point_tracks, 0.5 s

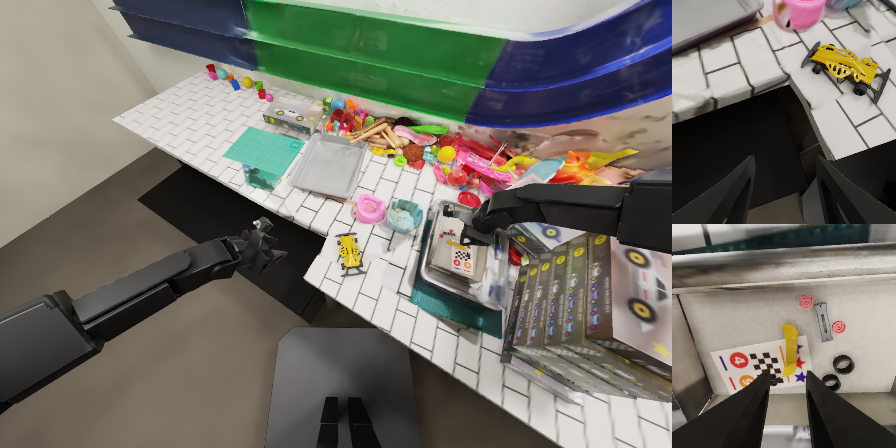R 393 46 647, -1 50 87, 49 -76 43, 28. L -157 66 579, 55 -4 83, 65 65 -39, 47. Base. Camera 645, 0 -50 -87
0: (489.9, 218.9, 0.542)
1: (463.0, 245.5, 0.636)
2: (466.6, 233.1, 0.657)
10: (237.2, 255.5, 0.479)
11: (285.1, 257.0, 0.566)
12: (271.9, 239.9, 0.592)
base: (0.000, 0.000, 0.000)

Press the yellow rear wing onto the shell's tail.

0: (489.7, 218.5, 0.544)
1: (463.0, 245.1, 0.637)
2: (466.6, 232.6, 0.658)
10: (237.1, 255.5, 0.479)
11: (285.2, 257.2, 0.566)
12: (271.8, 239.7, 0.593)
